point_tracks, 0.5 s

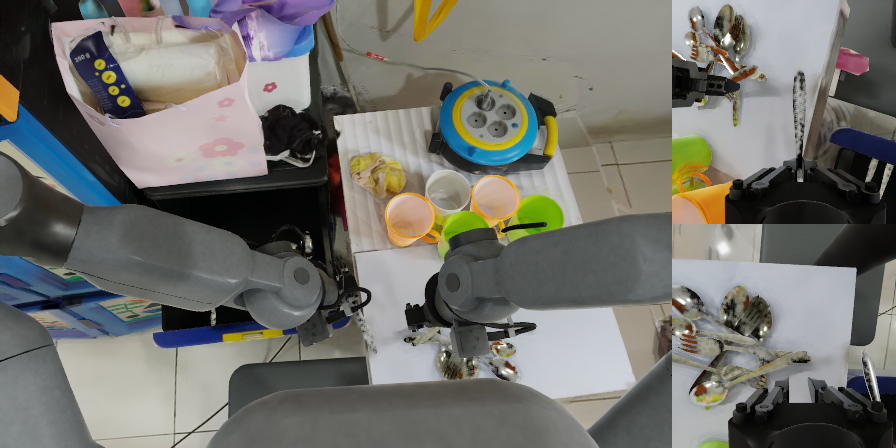R 143 172 896, -8 35 93, -98 14 -13, 24. L 29 130 926, 37 19 91, -86 44 25, 8. Camera 976, 0 -36 -93
0: (438.6, 311.5, 0.783)
1: (432.5, 323.0, 0.899)
2: (407.8, 327.1, 0.893)
10: (326.6, 293.5, 0.816)
11: (345.9, 301.2, 0.929)
12: (359.6, 294.8, 0.922)

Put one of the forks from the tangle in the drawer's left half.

0: (452.6, 305.0, 0.791)
1: (443.6, 320.7, 0.904)
2: (418.5, 321.7, 0.899)
10: (313.3, 282.5, 0.829)
11: (334.8, 290.7, 0.942)
12: (344.7, 286.3, 0.937)
